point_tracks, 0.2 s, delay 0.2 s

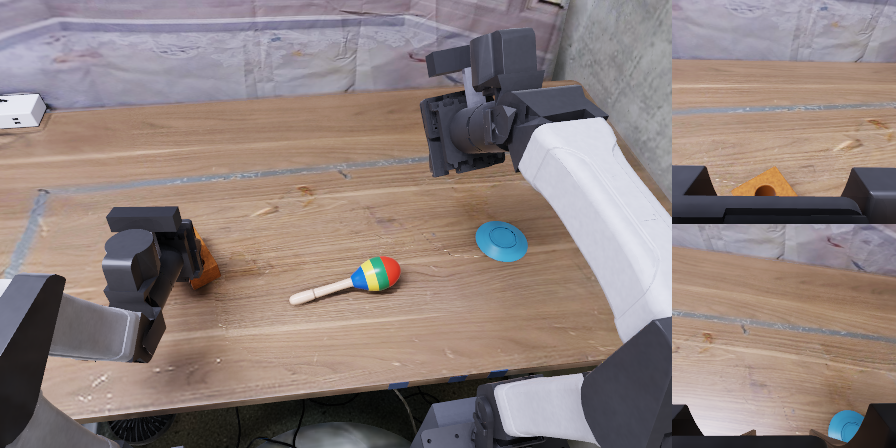R 165 -87 679, -15 -13 98, 97 -23 12, 46. L -253 38 796, 2 -57 82, 100 -1 -4, 34. Camera 699, 1 -63 -78
0: (487.8, 165.3, 0.561)
1: (427.7, 169.5, 0.675)
2: (470.3, 159.8, 0.683)
10: (164.9, 294.9, 0.697)
11: (203.4, 246.2, 0.795)
12: (172.4, 246.5, 0.797)

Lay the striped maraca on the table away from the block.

0: (487.9, 169.2, 0.585)
1: (421.7, 211.1, 0.679)
2: (448.6, 178.6, 0.709)
10: (151.9, 293.4, 0.650)
11: (195.0, 246.2, 0.752)
12: (163.4, 246.2, 0.754)
